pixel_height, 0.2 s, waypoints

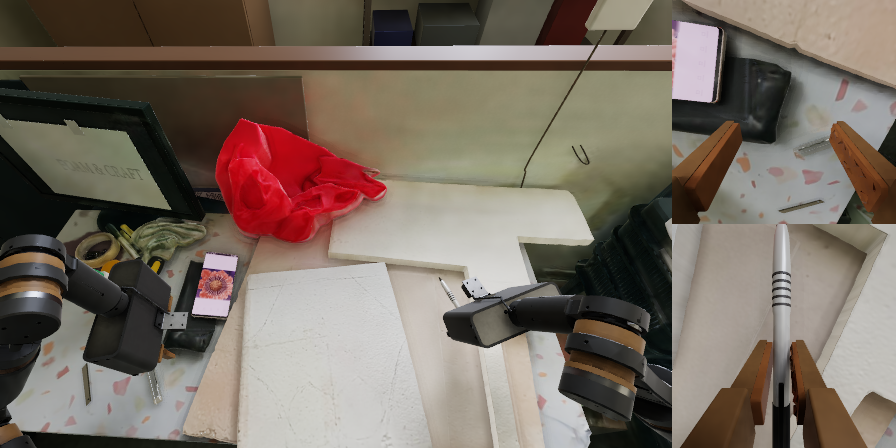R 216 558 224, -15 91 38, 94 1 35, 9. L -302 555 182, 8 100 2, 14 1 -99, 49. Base. Camera 646, -2 79 61, 100 3 0

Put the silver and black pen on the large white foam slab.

R484296089501523499495 L171338091500500500499 B500500500
